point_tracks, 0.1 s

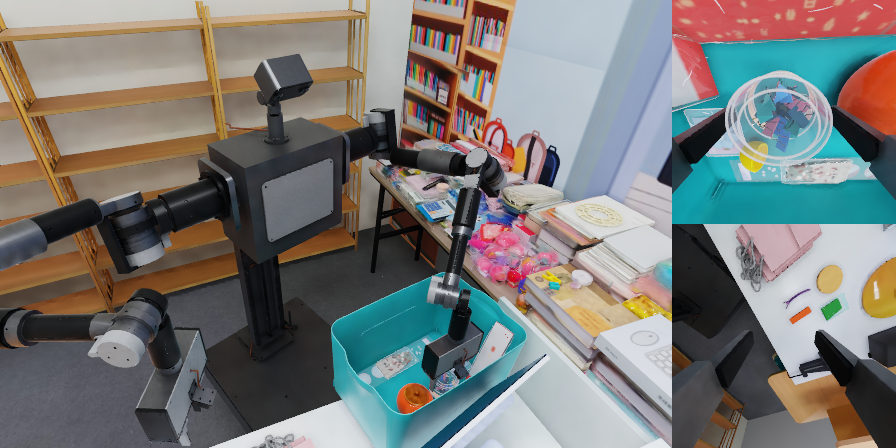R -257 352 717, 0 82 57, -4 57 -82, 54. L 289 411 1071, 0 82 57, -86 29 -41, 82. Base. Camera 997, 0 -83 -56
0: (176.1, 381.7, 0.649)
1: (198.0, 402.9, 0.748)
2: (183.9, 443.6, 0.687)
10: (452.4, 349.9, 1.002)
11: (430.4, 387.9, 1.049)
12: (459.3, 370.7, 1.092)
base: (0.000, 0.000, 0.000)

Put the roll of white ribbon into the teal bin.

0: (176.0, 381.8, 0.649)
1: (197.9, 403.1, 0.748)
2: (183.8, 443.5, 0.687)
10: (453.7, 343.3, 0.989)
11: (431.2, 382.0, 1.036)
12: (460.5, 364.8, 1.079)
